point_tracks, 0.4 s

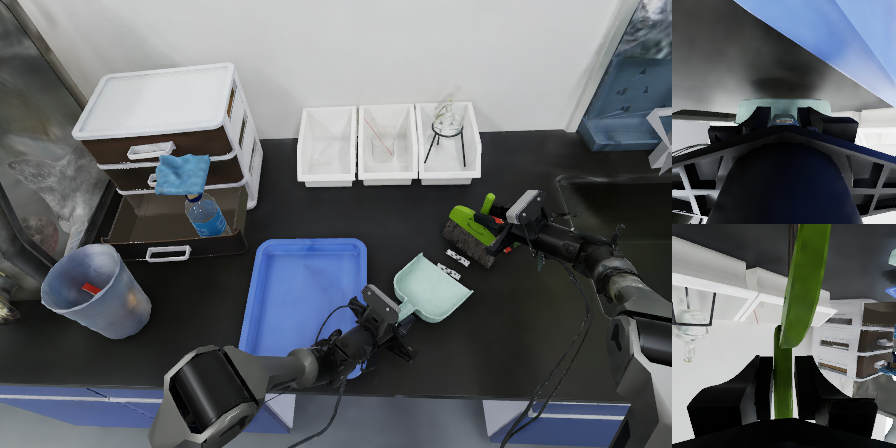R 313 -22 856, -62 -36 70, -71 64 -30, 16. L 133 187 838, 67 -22 71, -69 -55 47, 26. Camera 852, -9 -58 -81
0: (539.9, 235.0, 0.772)
1: (489.8, 208.3, 0.862)
2: (479.5, 219.1, 0.851)
10: (364.9, 339.2, 0.752)
11: (392.3, 307.5, 0.849)
12: (409.3, 322.2, 0.827)

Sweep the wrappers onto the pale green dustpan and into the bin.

0: (538.7, 235.7, 0.777)
1: (487.8, 210.8, 0.866)
2: (479.4, 219.8, 0.857)
10: (365.0, 340.1, 0.764)
11: (395.6, 314.9, 0.858)
12: (402.8, 321.2, 0.848)
